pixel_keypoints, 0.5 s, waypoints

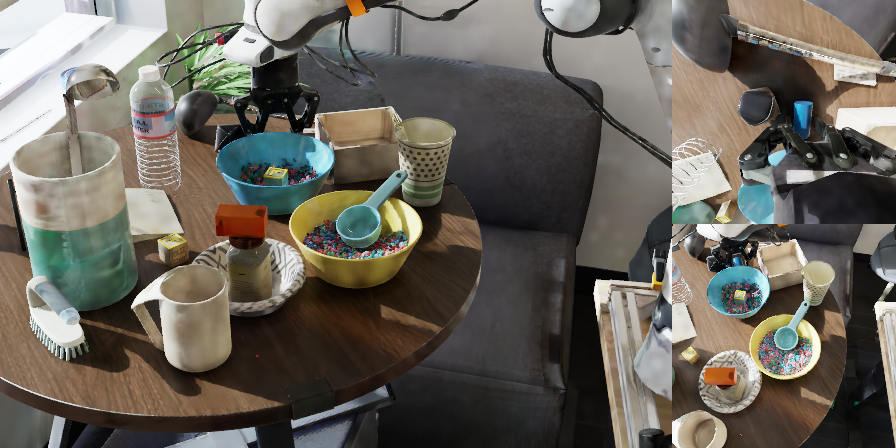R -95 -126 1539, -1 85 52, 98 -10 18, 46. Camera 730, 0 -85 -53

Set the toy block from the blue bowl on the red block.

R438220473418330475463325474
